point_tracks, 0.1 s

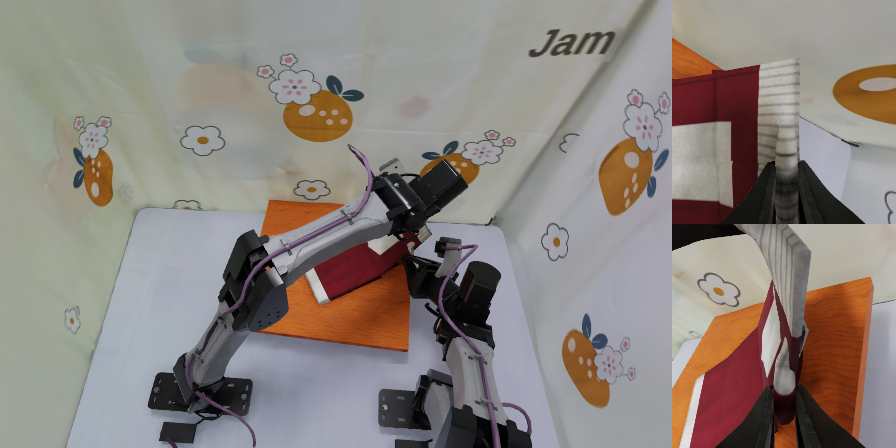R 156 77 863, -48 -51 71, 78 11 61, 11. L 152 -38 848, 16 -12 98, 84 -50 -20, 11. Camera 916, 2 -52 -85
0: (447.6, 296.3, 0.779)
1: (404.3, 259.8, 0.854)
2: (414.2, 260.6, 0.873)
10: (409.7, 210.8, 0.730)
11: (415.2, 202.1, 0.844)
12: (402.0, 209.8, 0.851)

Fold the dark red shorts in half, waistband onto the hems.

0: (448.0, 298.1, 0.780)
1: (406.1, 261.5, 0.858)
2: (412.3, 262.0, 0.870)
10: (408.7, 213.1, 0.735)
11: (409.2, 205.9, 0.852)
12: (400.9, 210.8, 0.855)
